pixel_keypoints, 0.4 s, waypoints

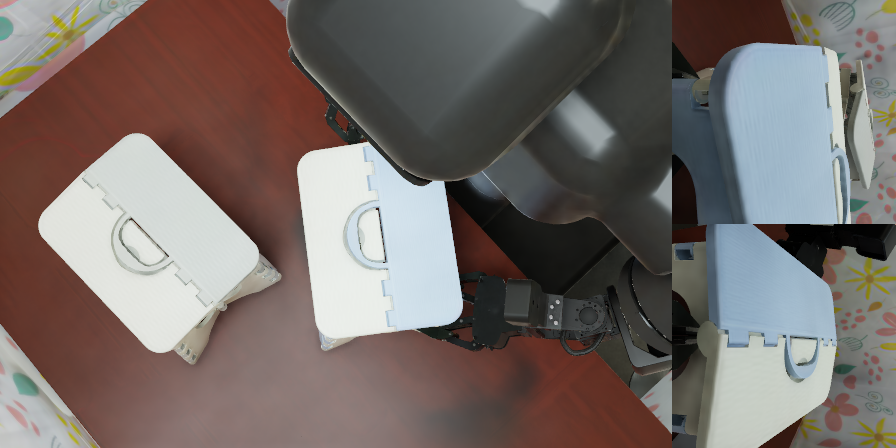R 39 -82 1058, 14 95 27, -99 16 -3, 0. L 110 106 1071, -92 -5 39, 14 -97 21, 42. Camera 1173, 0 -18 -98

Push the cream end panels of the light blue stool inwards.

R508286497536422497521428496 L684639498595591499588654501
